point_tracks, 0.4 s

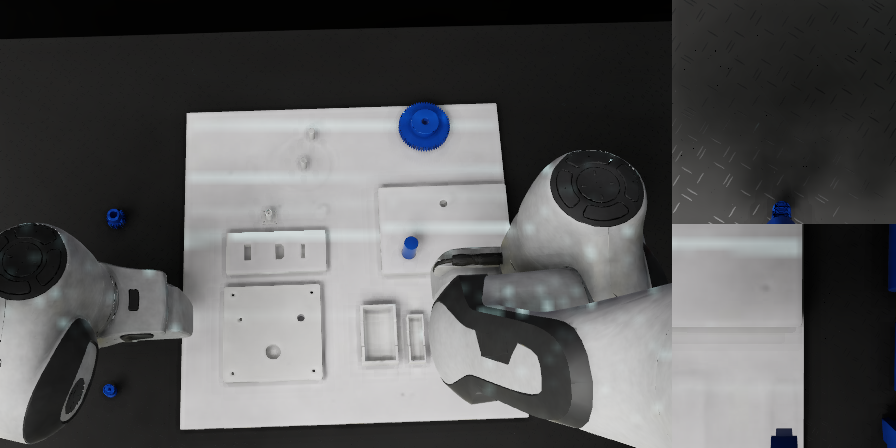R 195 74 927, 0 36 93, 100 -3 1, 8. L -252 122 989, 0 33 94, 100 -5 1, 32. Camera 1006, 0 -33 -95
0: (548.8, 257.6, 0.815)
1: (509.9, 295.6, 0.927)
2: (536.8, 294.6, 0.927)
10: (79.0, 308.4, 0.875)
11: (132.2, 332.9, 0.989)
12: (85.4, 335.4, 0.988)

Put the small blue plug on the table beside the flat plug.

0: (614.1, 305.4, 0.797)
1: (568.8, 334.4, 0.910)
2: (589.6, 333.2, 0.911)
10: (77.6, 302.5, 0.860)
11: (132.9, 328.1, 0.974)
12: (82.9, 330.8, 0.973)
